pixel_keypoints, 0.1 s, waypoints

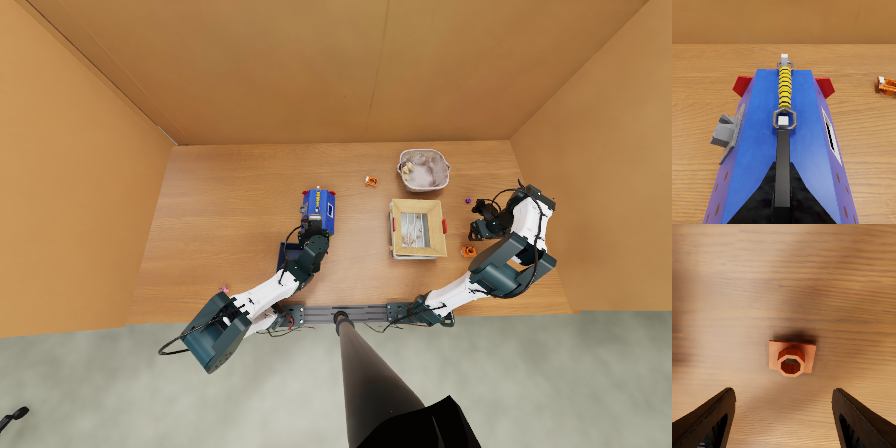R 515 47 828, -2 43 90, 99 -10 7, 61. L -71 -8 816, 2 -74 68, 100 2 -1, 6. Camera 896, 0 -35 -94

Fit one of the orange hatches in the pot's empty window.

R658511552626535541649533539 L479536498484495496480495496
